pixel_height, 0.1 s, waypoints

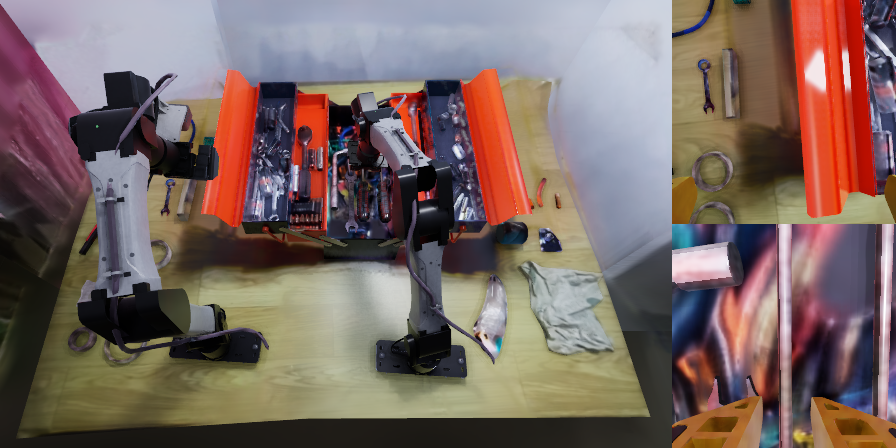R 89 829 657, -4 96 28, 100 5 -3, 23. L -287 596 473, 2 87 48, 100 1 -6, 94. Camera 913, 1 87 50, 100 -2 0

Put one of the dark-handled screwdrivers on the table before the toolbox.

R362169066500500500499
